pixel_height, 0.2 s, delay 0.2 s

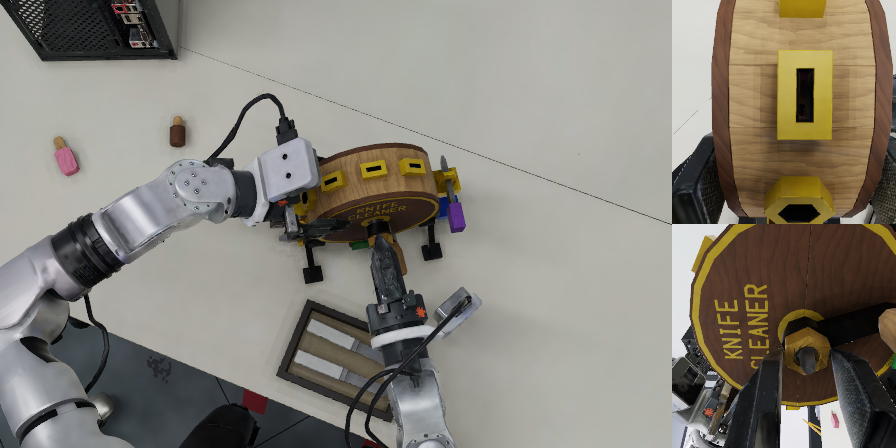R 49 810 231, -21 0 98, 2 100 1, 24. L -1 787 285, 84 51 17, 19 1 -98, 62. Camera 942, 0 95 30, 100 0 0

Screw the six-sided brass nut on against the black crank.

R382249132501502503516 L335196155500500500460
